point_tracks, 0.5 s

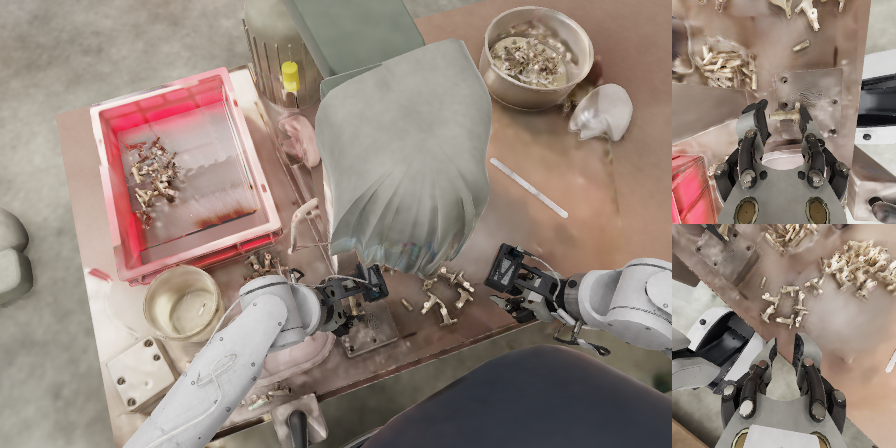R 283 120 827, -50 7 86, 47 -81 34, 23. L 31 154 896, 51 8 86, 32 90 -28, 42. Camera 937, 0 -38 -92
0: (561.3, 296.9, 0.724)
1: (494.1, 303.2, 0.820)
2: (502.7, 282.2, 0.835)
10: (318.1, 310.2, 0.793)
11: (358.1, 321.5, 0.887)
12: (347.3, 290.2, 0.904)

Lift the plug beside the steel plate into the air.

0: (561.4, 296.8, 0.724)
1: (494.2, 302.9, 0.820)
2: (502.6, 282.5, 0.834)
10: (299.5, 313.3, 0.749)
11: (339.6, 309.9, 0.851)
12: (335.3, 299.5, 0.856)
